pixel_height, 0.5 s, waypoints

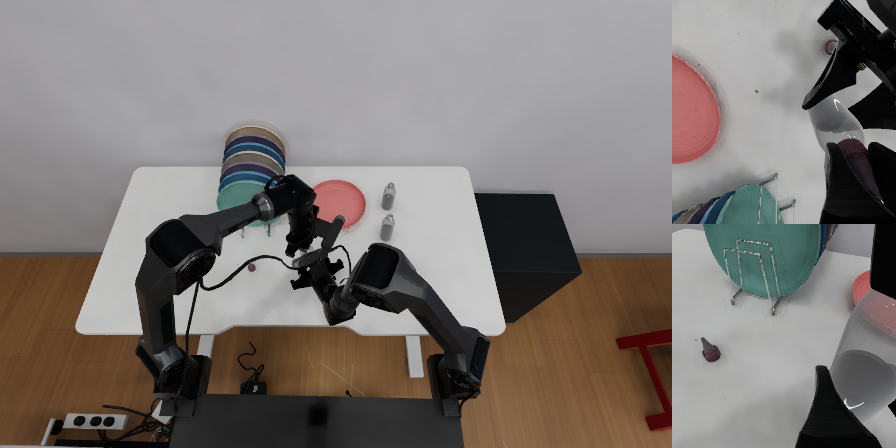R -82 910 446, -39 46 80, 90 0 44, 38. L -83 823 448, 0 100 1, -40 1 -91, 21. Camera 1011, -1 85 53, 100 1 0

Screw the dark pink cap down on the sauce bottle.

R309259103500501500462 L306243190501595502513
